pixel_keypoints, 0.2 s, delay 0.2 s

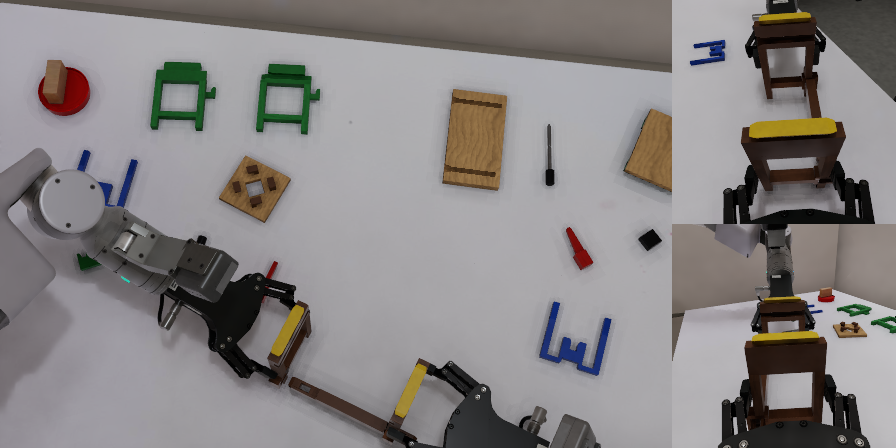R 77 179 909, -90 -41 15, 44 -85 30, 66. L -56 122 948, 78 53 34, -45 84 -30, 66. Camera 993, 0 -34 -94

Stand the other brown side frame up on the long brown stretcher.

R686844500566796507585735493 L357589499441703506461648493
